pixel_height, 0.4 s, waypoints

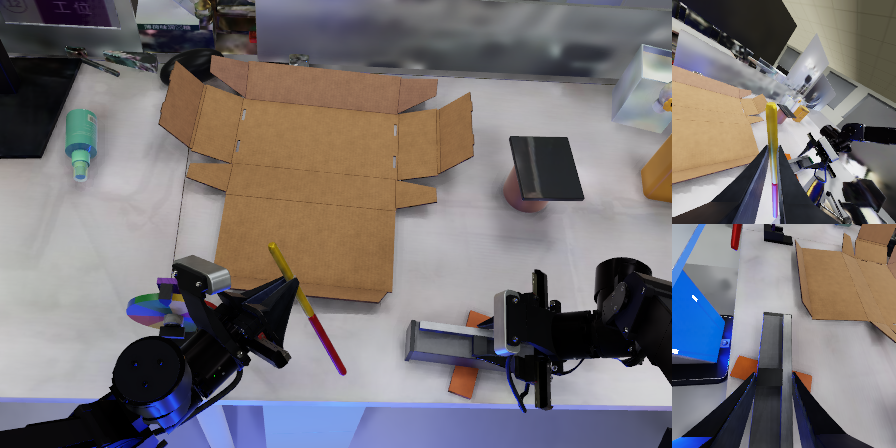R 260 793 297, -71 69 17, 8 -15 98, 38. L -7 650 302, 66 0 75, 61 -58 -54, 10. Camera 857, 6 86 51, 100 -7 0

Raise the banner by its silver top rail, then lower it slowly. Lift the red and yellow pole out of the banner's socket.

R488345061498500499462 L287286208500500500490
